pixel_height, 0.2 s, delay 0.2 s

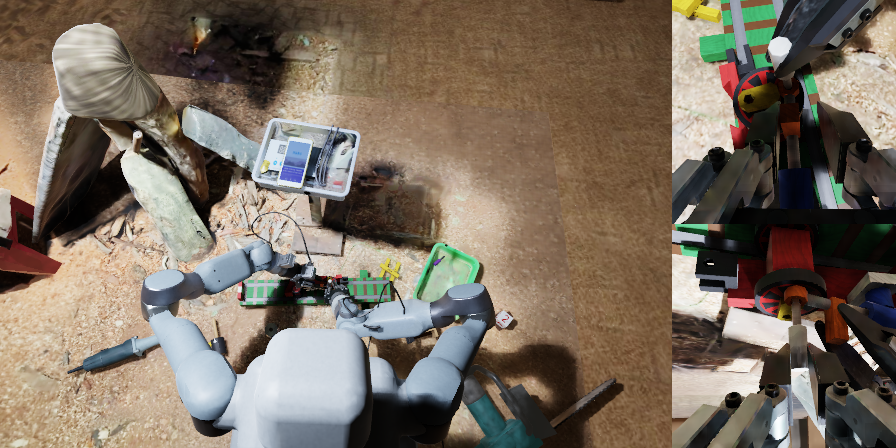R -22 1404 370, -24 73 64, -95 -4 -31, 12. L -51 1423 365, 70 70 -16, -17 -6 -98, 24. Camera 1568, 0 92 40, 100 0 0

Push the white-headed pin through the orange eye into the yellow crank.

R330283158500500500488 L323285145500500500499
